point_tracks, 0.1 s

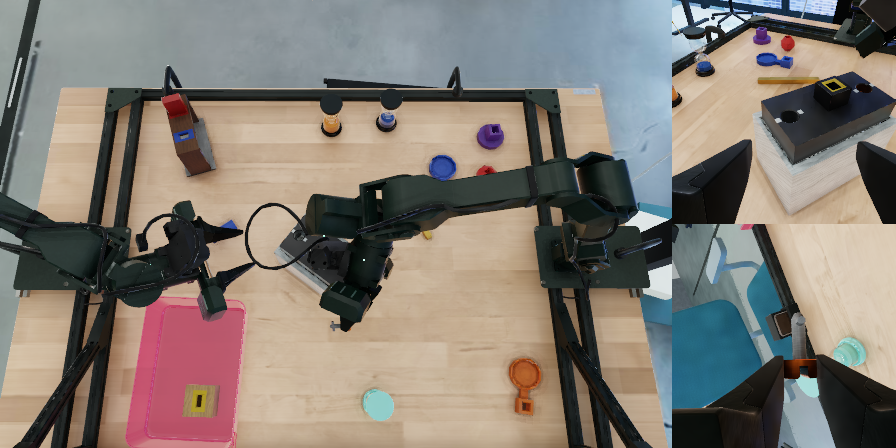R 20 153 741, -26 90 36, 33 -27 90, 16. L -154 42 777, 84 -21 49, 39 88 -29, 55. Camera 932, -1 -31 -95
0: (370.4, 254.7, 0.698)
1: (345.0, 327.1, 0.725)
2: (352.2, 316.5, 0.758)
10: (167.2, 268.7, 0.718)
11: (249.6, 270.6, 0.766)
12: (234.5, 229.8, 0.788)

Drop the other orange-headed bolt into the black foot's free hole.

0: (354.7, 235.3, 0.709)
1: (329.6, 304.7, 0.742)
2: (337.1, 301.5, 0.758)
10: (167.3, 268.9, 0.718)
11: (249.6, 270.6, 0.766)
12: (234.4, 229.9, 0.788)
